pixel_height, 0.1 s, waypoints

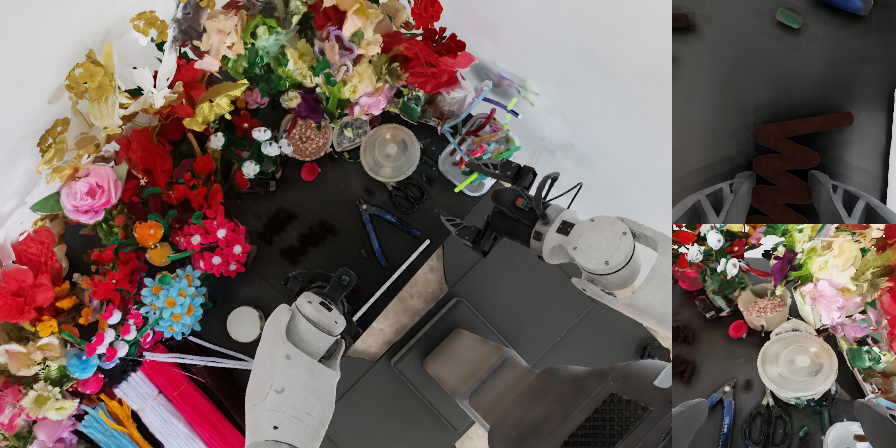R 185 1104 127, -70 59 41, 54 5 84, 82. L -13 1255 -33, 15 97 19, 78 0 -62, 30. Camera 1269, 0 100 7, 100 0 0

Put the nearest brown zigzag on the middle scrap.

L327296014500499500495
